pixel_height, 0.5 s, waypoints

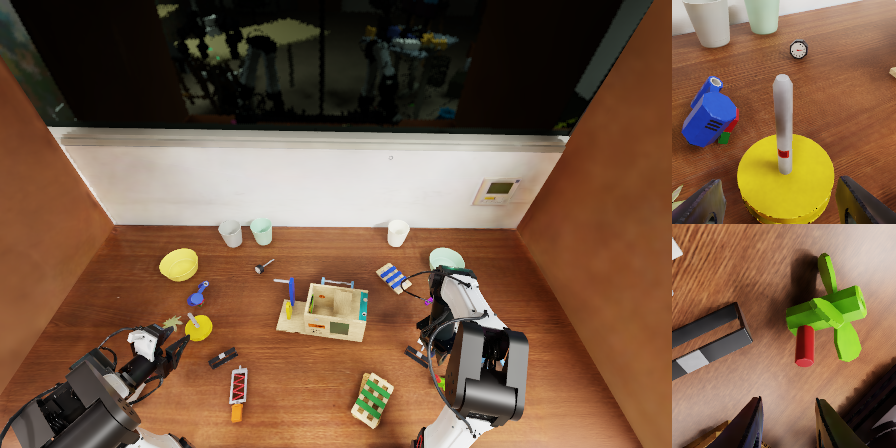R 279 786 284, 6 94 -35, 55 -32 -77, 23. L -395 791 335, 40 29 87, 91 1 -42, 52. Camera 886, 2 73 69, 100 -3 0

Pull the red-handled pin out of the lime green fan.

R439363088495502497499 L179335096502502497499
